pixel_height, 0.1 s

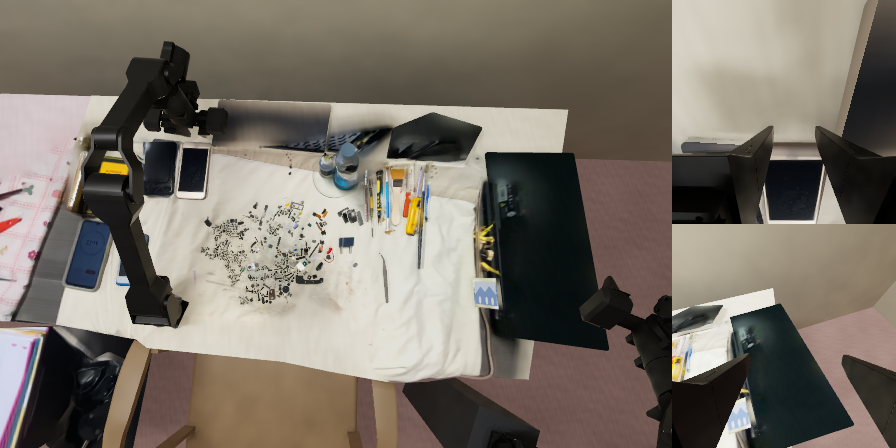R 490 630 14, 29 64 71, 93 1 -38, 86. L -351 894 415, 0 100 -5, 100 0 -6, 39. Camera 912, 0 98 20, 100 0 0

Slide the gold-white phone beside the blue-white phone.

R636293281500500500501 L197135013500500500501
